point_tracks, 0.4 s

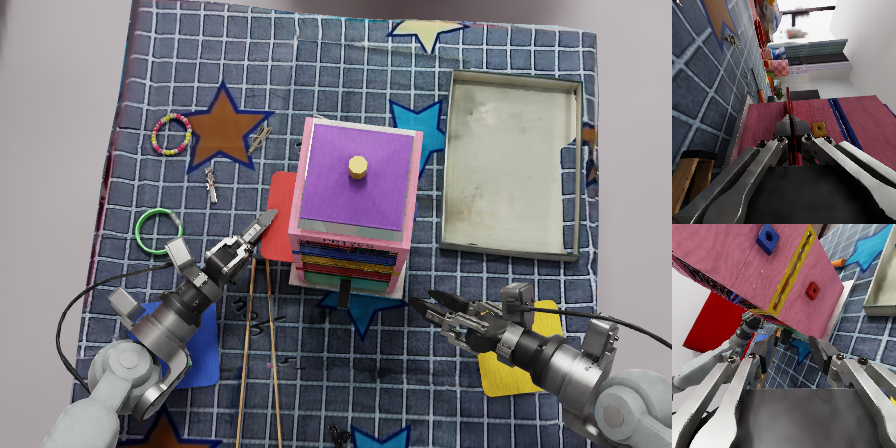R 120 101 1045, -77 -36 52, 60 -14 79, 51. L -90 -12 1100, 67 -71 20, 1 -27 -96, 4. Camera 1155, 0 -27 -96
0: (504.5, 338.4, 0.982)
1: (411.5, 305.0, 1.017)
2: (438.3, 293.4, 1.072)
10: (212.6, 277.5, 1.076)
11: (271.6, 213.3, 1.089)
12: (272.9, 218.0, 1.112)

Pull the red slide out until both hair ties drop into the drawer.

0: (467.8, 347.3, 0.993)
1: (380.3, 307.1, 1.033)
2: (407.8, 306.4, 1.090)
10: (214.8, 278.6, 1.075)
11: (274.4, 215.1, 1.090)
12: (275.3, 219.0, 1.109)
